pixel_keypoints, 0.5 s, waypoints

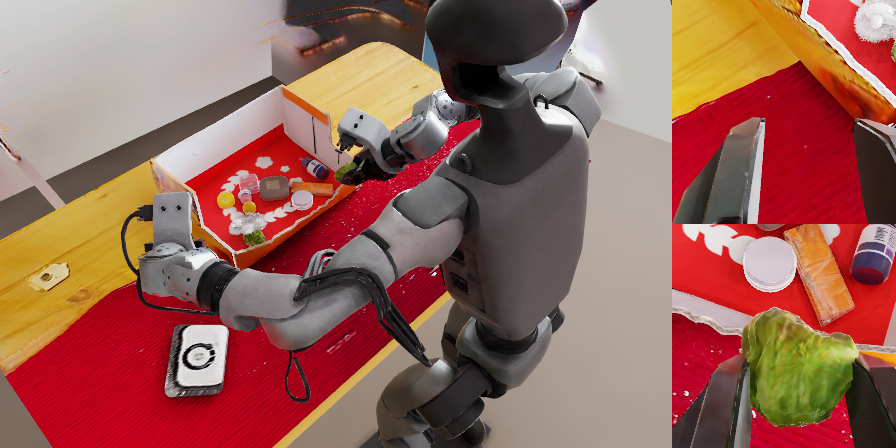R 25 -83 1033, -59 23 77, 45 -70 56, 29. L -219 35 940, -4 -15 99, 100 -6 3, 31. Camera 860, 0 -63 -77

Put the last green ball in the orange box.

R537374533490416539496405523 L336561498370535499336538498
